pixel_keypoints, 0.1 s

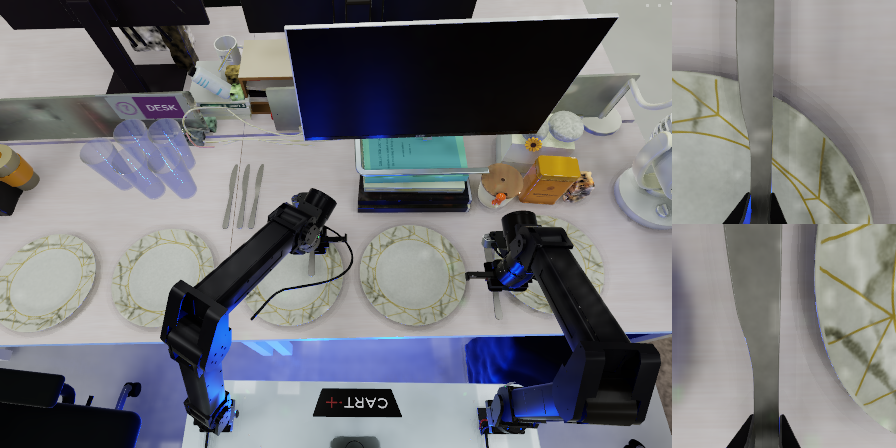R 362 142 881, 4 44 90, 100 -1 -4, 11. L -58 52 943, 5 19 98, 100 -2 -5, 11. Camera 927, -4 -43 -90

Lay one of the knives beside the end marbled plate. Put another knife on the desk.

R695565503670593502679593502 L476531495485542496477542495
